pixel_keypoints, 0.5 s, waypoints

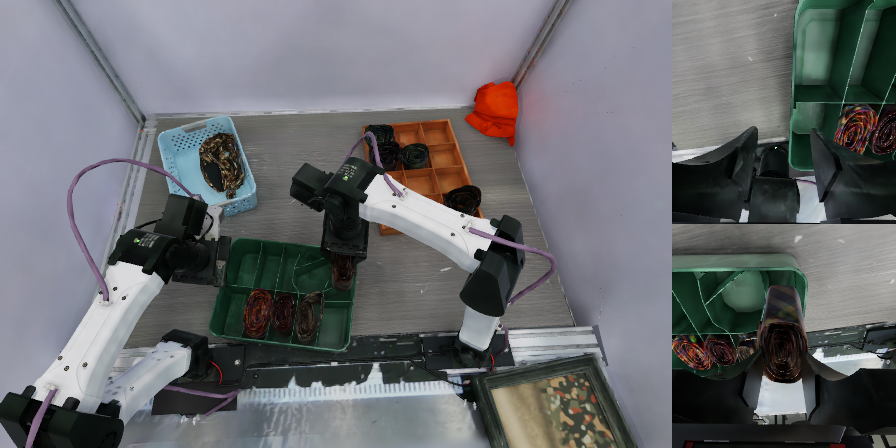R 16 72 758, 2 38 93, 99 10 -6, 40. L -271 114 776, 3 15 99, 99 9 -5, 54. Camera 873, 1 -46 -89

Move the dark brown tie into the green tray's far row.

R506522509495549506516553508 L351578500393581500358576500
